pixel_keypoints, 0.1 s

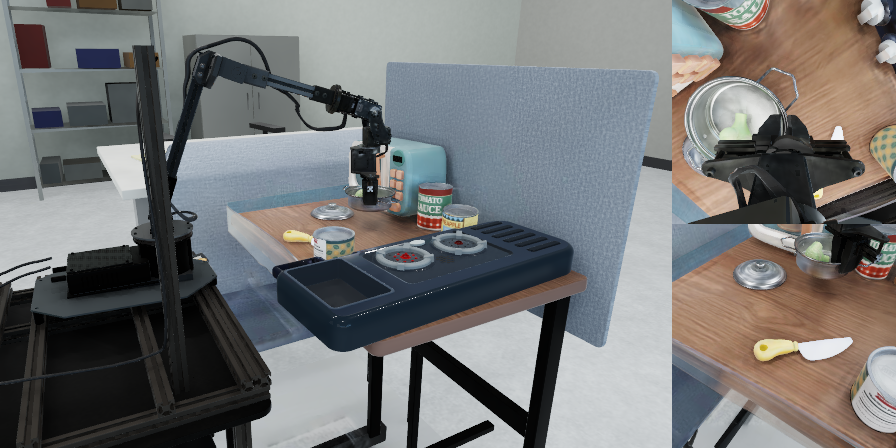R 64 -48 956, 1 95 33, -5 33 -94, 10. Camera 331, 0 -95 -32

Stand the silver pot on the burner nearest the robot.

R534367482534462478533465488
